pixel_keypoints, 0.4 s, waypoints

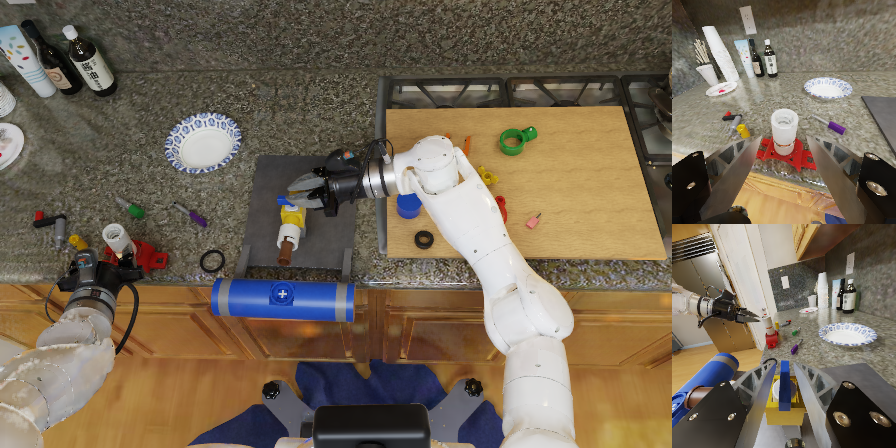R -89 -63 1042, -95 14 28, 7 -76 64, 21. L -448 48 1029, -18 -51 84, 98 -15 13, 59. Camera 1031, -7 -48 -87

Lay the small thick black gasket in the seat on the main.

R525424471465451472468428472 L266590500299531500256540500
